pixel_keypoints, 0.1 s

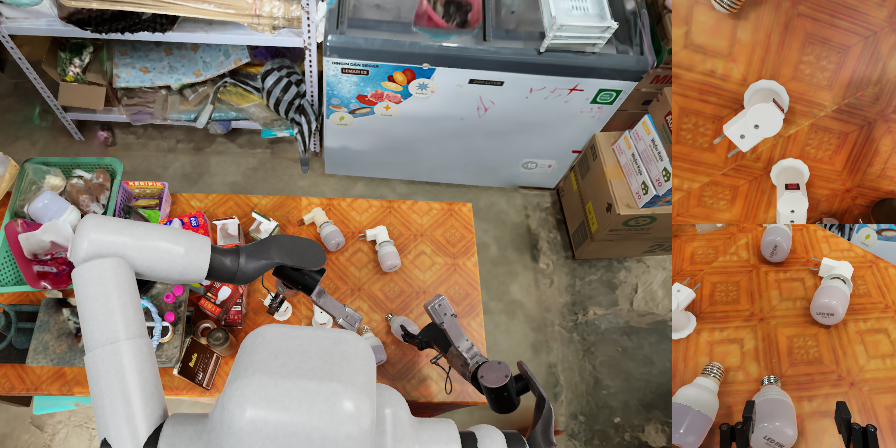R 180 211 1164, -43 -32 84, 82 -54 22, 65. L -121 160 1179, -21 32 92, -49 78 -38, 54. Camera 1240, 0 -43 -90

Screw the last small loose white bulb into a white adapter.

R619696495568674494600637497 L452591500437627501453590499
